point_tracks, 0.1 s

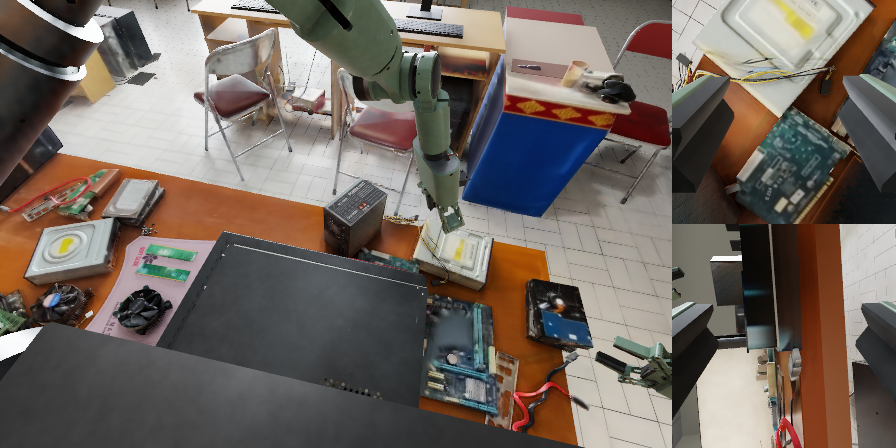R 577 267 680, -79 -37 48, 12 68 72, 66. L 218 -16 667, 31 51 80, 30 75 -59, 53. Base. Head 12 52. Camera 718, 1 -61 -79
0: (681.9, 384.1, 0.622)
1: (618.0, 341.1, 0.649)
2: (598.1, 357.2, 0.711)
10: (437.7, 180.8, 0.570)
11: (449.7, 229.6, 0.645)
12: (432.5, 203.8, 0.688)
base: (0.000, 0.000, 0.000)
head: (0.209, 0.907)

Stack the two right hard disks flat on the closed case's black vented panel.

0: (681.7, 384.1, 0.622)
1: (618.0, 340.9, 0.648)
2: (597.8, 357.4, 0.712)
10: (437.7, 180.9, 0.570)
11: (449.6, 229.6, 0.645)
12: (432.5, 203.9, 0.688)
base: (0.006, -0.004, 0.020)
